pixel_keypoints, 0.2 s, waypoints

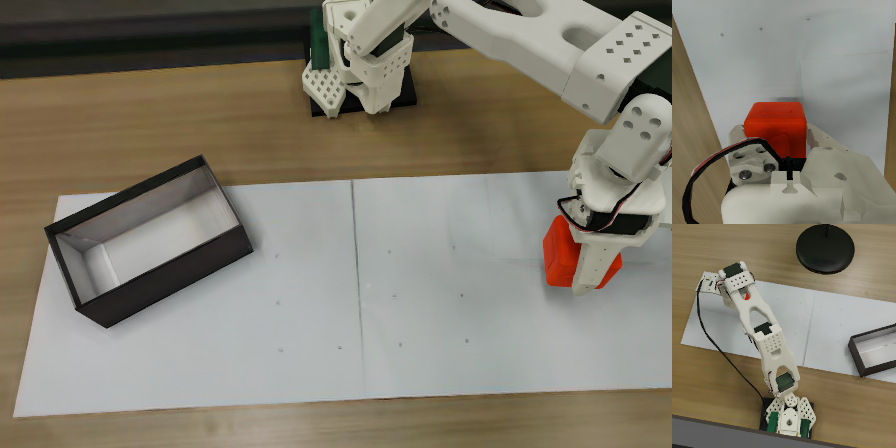R 187 17 383, 9 50 86, 14 -86 49, 46. Camera 435, -3 -41 -91

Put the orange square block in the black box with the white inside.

R801341429738554452733477432
